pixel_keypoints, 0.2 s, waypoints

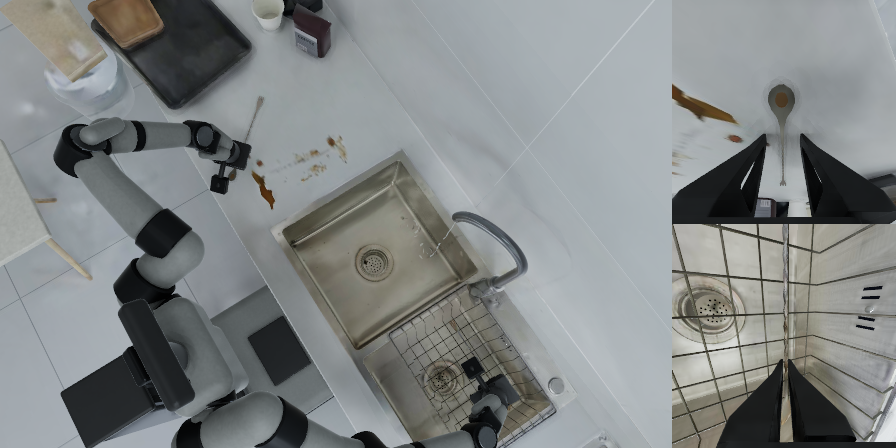R 404 411 1394, 24 -10 96, 78 -57 -26, 6. L -270 -180 1484, 6 6 100, -96 -27 8, 40. Camera 1567, 0 -26 -97

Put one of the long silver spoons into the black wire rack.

R657766502652738501658734502 L391389500391397500414407500
